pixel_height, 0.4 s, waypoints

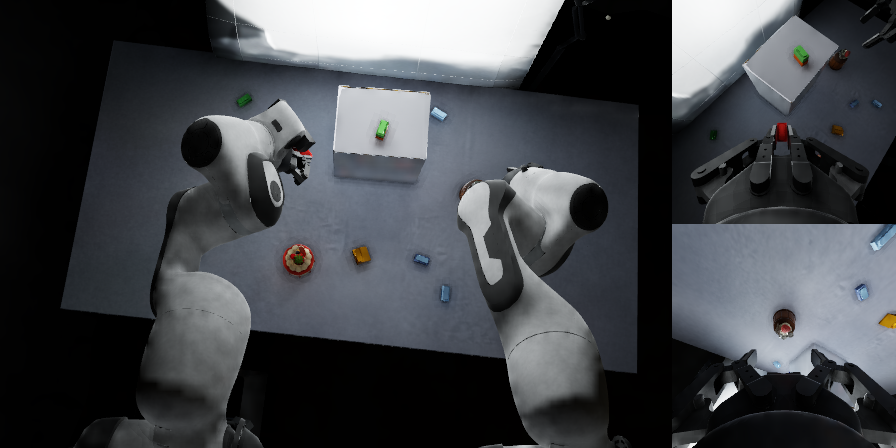R 305 1172 340, -20 91 37, -88 0 -48, 85. L -69 1104 375, 37 90 25, 57 0 -82, 16. Camera 1308, 0 98 21, 100 0 0

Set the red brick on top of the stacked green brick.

R491183135500500500499 L363149233498439502484
